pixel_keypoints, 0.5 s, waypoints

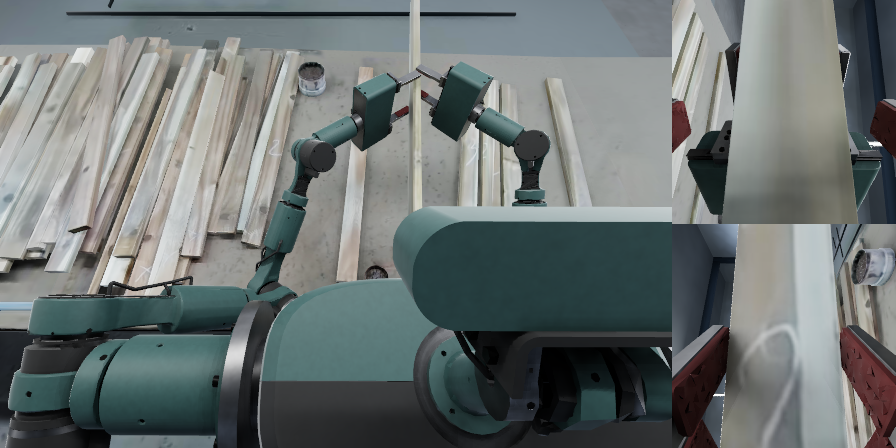R 191 -326 718, -72 -62 32, 1 45 89, 49. L 164 -289 703, 82 -52 26, -1 -46 -89, 84. Camera 759, 0 -45 -89

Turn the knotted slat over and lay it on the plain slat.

R629326502586280530584295476 L531341497575298547572313449
